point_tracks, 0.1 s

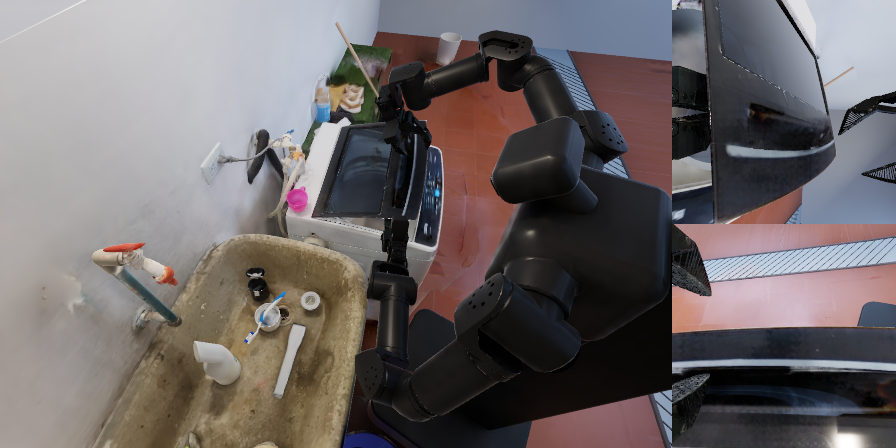R 297 -261 1152, 54 54 65, -81 12 58, 74. L 203 -25 1123, 10 -59 80, 99 7 -7, 0. Camera 1018, 0 -61 -79
0: (404.3, 128.4, 1.075)
1: (430.2, 149.2, 1.125)
2: (405.5, 155.6, 1.180)
10: (394.5, 238.0, 1.026)
11: (395.9, 217.1, 1.122)
12: (390.2, 216.7, 1.123)

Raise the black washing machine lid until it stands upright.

0: (424.1, 118.2, 1.043)
1: (444.2, 145.3, 1.103)
2: (417.3, 149.1, 1.146)
10: (393.3, 230.2, 1.000)
11: (394.6, 208.5, 1.093)
12: (388.8, 208.0, 1.095)
